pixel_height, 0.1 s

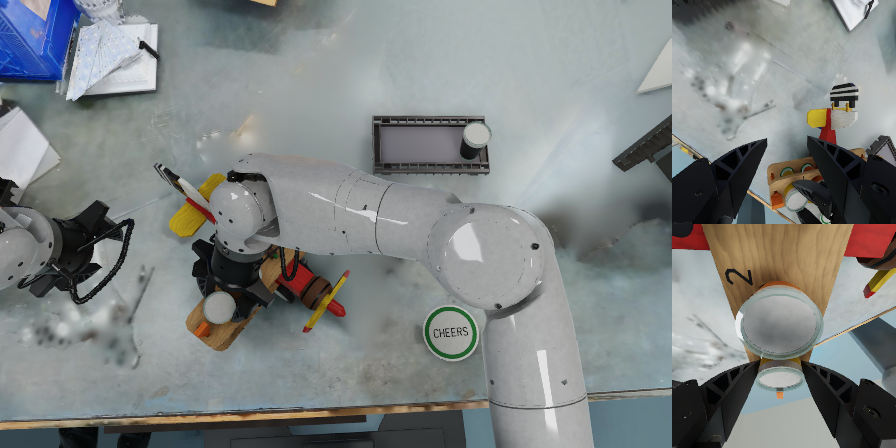R -184 869 177, -30 87 -39, 79 0 -61, 52. L -346 789 243, 10 96 24, 59 -26 77, 59. Camera 1026, 0 94 34, 100 0 0

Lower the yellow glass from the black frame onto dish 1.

R220307157500500500513 L105252237500500500501
